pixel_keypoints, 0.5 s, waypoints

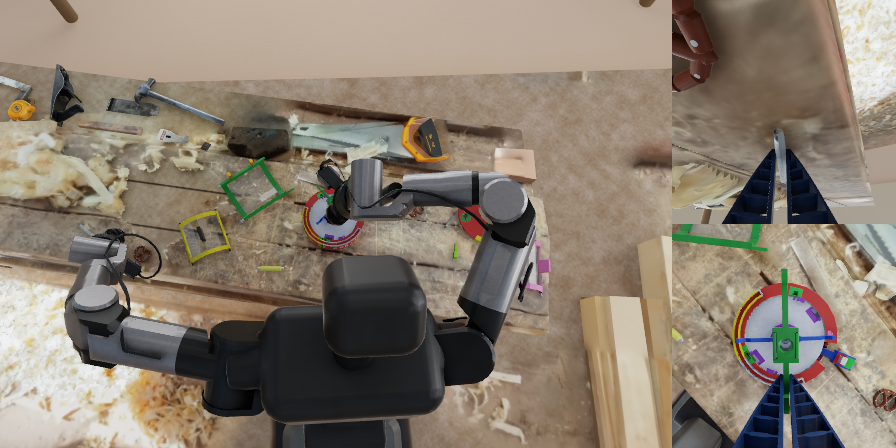R 18 -33 1163, -18 10 98, 73 -65 21, 5. L -685 61 1296, -41 -2 91, -58 78 -25, 8. Camera 1271, 1 -30 -95

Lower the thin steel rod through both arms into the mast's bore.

R516471500504485501509478499 L263533484265532486270525485
